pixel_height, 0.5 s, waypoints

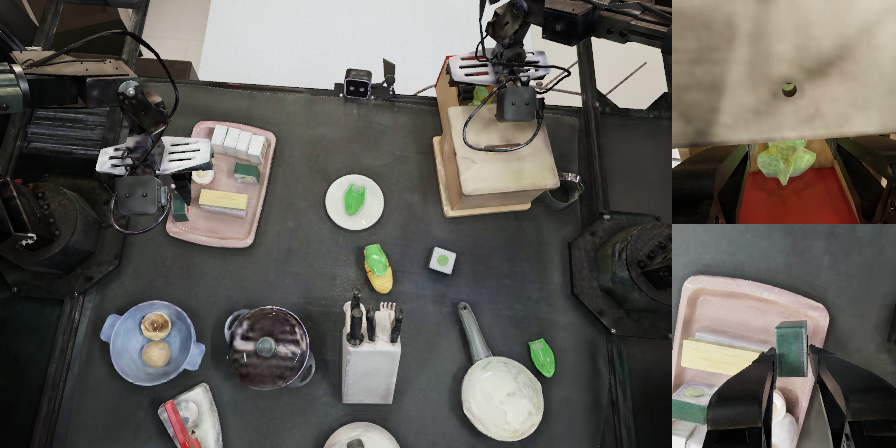R -229 671 236, 6 93 -35, -99 2 -11, 22. L 257 689 418, 0 99 -11, -99 -1 -10, 48. Camera 748, 2 96 29, 100 -2 0

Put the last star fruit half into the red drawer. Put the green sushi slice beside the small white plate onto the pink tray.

R186210033498531504478 L491056136502501496498
